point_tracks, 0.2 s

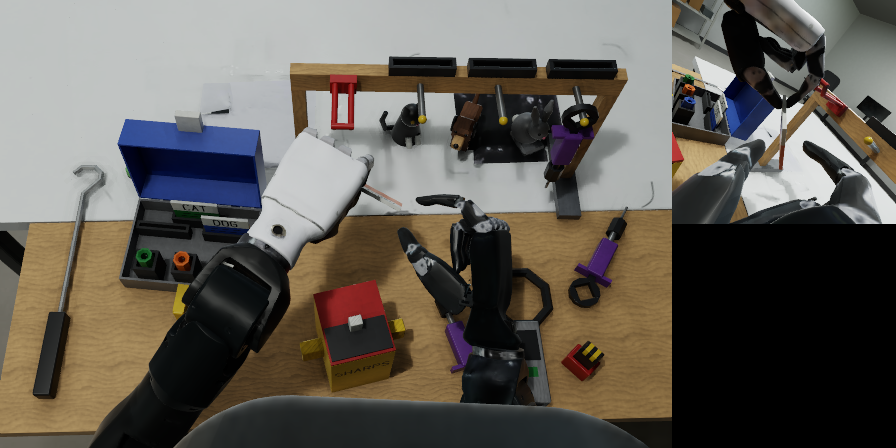R 84 -7 773, -80 -51 31, 45 -86 -23, 30, tips 7 104 158, 6 154 174, 0 109 113, -18 110 112, -34 114 112. L 26 -41 780, 44 -1 90, 45 -86 -23, 3, tips 15 102 165, 16 132 170, 13 100 115, 31 105 113, 47 106 109. Camera 872, 0 -45 -89
0: (512.9, 276.8, 0.735)
1: (403.4, 237.3, 0.779)
2: (425.6, 197.3, 0.767)
3: (0.007, 0.104, 0.158)
4: (0.006, 0.154, 0.174)
5: (0.000, 0.109, 0.113)
6: (-0.018, 0.110, 0.112)
7: (-0.034, 0.114, 0.112)
10: (307.3, 181.7, 0.672)
11: (364.8, 177.1, 0.777)
12: (355.3, 195.3, 0.783)
13: (0.015, 0.102, 0.165)
14: (0.016, 0.132, 0.170)
15: (0.013, 0.100, 0.115)
16: (0.031, 0.105, 0.113)
17: (0.047, 0.106, 0.109)

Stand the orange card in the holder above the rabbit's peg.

0: (504.8, 270.2, 0.737)
1: (396.9, 230.5, 0.781)
2: (417.4, 192.9, 0.771)
10: (307.3, 181.7, 0.672)
11: (364.3, 178.1, 0.778)
12: (355.8, 194.3, 0.782)
13: (0.015, 0.101, 0.165)
